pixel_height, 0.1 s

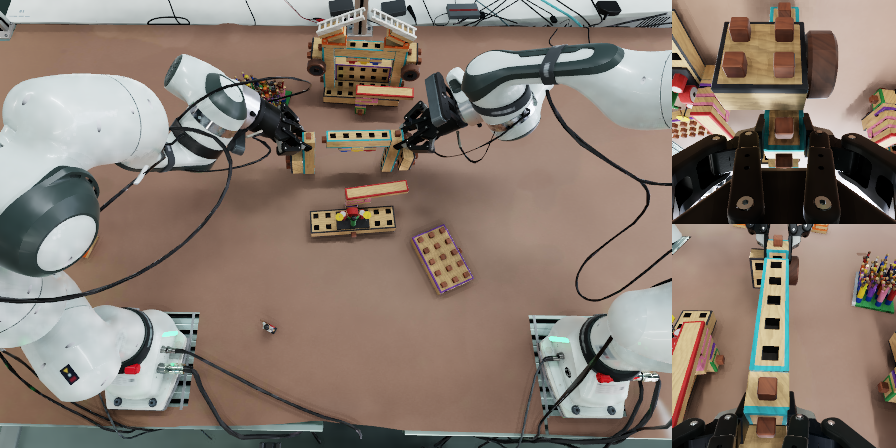R 151 898 533, -75 66 -5, -7 0 100, 32. L -79 881 520, 65 76 1, -7 4 100, 32. Camera 1044, -1 95 33, 100 1 0

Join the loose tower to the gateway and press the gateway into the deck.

R401141143500500498468 L307141166500500500468
